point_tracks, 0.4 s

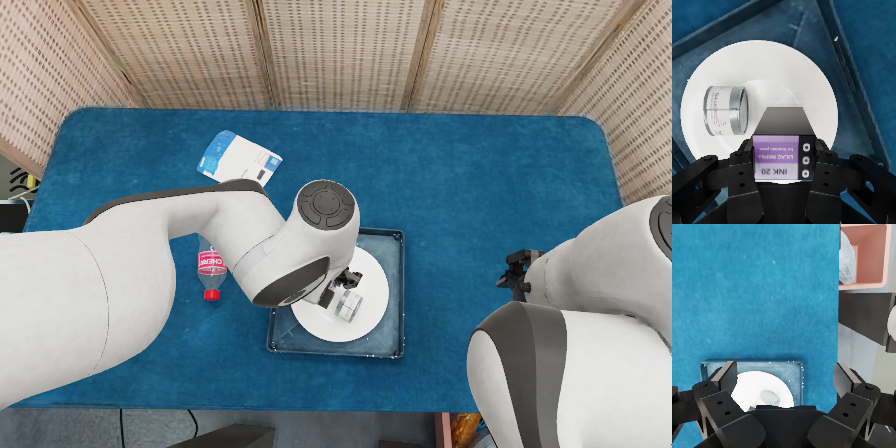R 237 129 567, 0 37 93, -8 93 -37, 85. L -20 97 787, -3 37 93, -87 -46 16, 42. Camera 875, 0 -37 -93
0: (549.3, 300.5, 0.455)
1: (504.5, 280.1, 0.586)
2: (509.9, 356.7, 0.548)
10: (325.9, 256.0, 0.675)
11: (311.9, 266.8, 0.792)
12: (339.7, 282.1, 0.782)

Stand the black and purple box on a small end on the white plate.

10: (328.3, 258.7, 0.683)
11: (315.5, 269.8, 0.799)
12: (343.4, 284.4, 0.788)
